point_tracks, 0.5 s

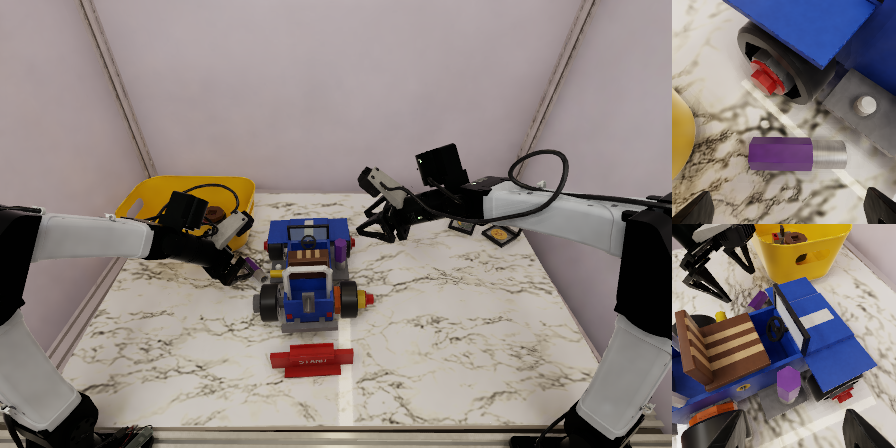R 65 -6 700, -80 20 56, 34 -62 71, 56. L -233 88 787, 44 28 86, 71 48 -52, 93. Camera 647, 1 -76 -65
0: (420.4, 208.4, 0.632)
1: (361.4, 232.6, 0.673)
2: (371.5, 210.6, 0.727)
10: (197.5, 250.8, 0.684)
11: (251.4, 274.6, 0.758)
12: (224.9, 248.8, 0.816)

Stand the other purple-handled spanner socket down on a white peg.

0: (433.0, 205.7, 0.619)
1: (372.6, 232.0, 0.659)
2: (381.7, 209.8, 0.714)
10: (201.0, 255.7, 0.696)
11: (254.2, 280.2, 0.765)
12: (229.2, 254.1, 0.828)
